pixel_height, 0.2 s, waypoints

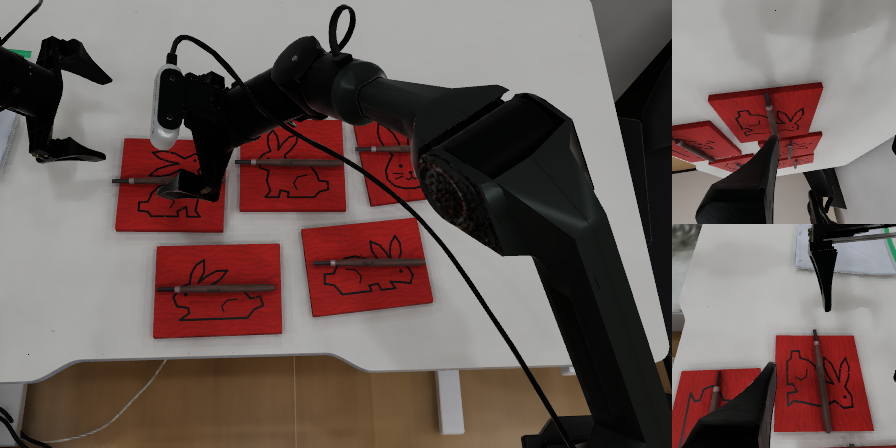R -130 725 376, -69 72 -2, -3 -1 100, 99. L -235 762 439, 59 80 10, -2 -11 99, 98. Camera 851, 8 92 37, 100 -9 0

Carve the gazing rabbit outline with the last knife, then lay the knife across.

R170152129500498500501 L088112112499503497501
